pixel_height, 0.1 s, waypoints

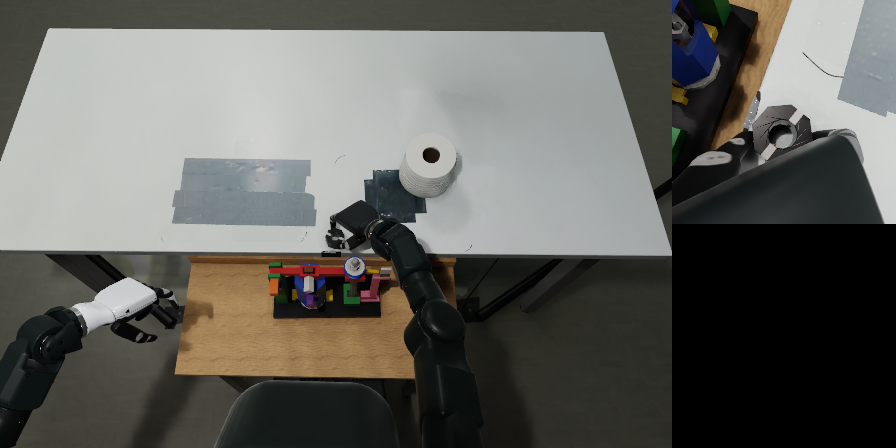R 0 1125 518, -53 84 -10, -29 -8 95, 44, tips -16 81 195, -9 138 188, -19 101 133, -40 110 125, -61 122 120. L -336 970 263, 68 63 -37, 49 -2 87, 60, tips 62 76 160, 54 168 157, 50 112 118, 72 114 107, 94 120 97. Camera 1145, 0 90 44, 100 0 0

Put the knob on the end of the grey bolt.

R337238017500500500480 L166321175500500500505t500501500i500499500m500500500r500500500
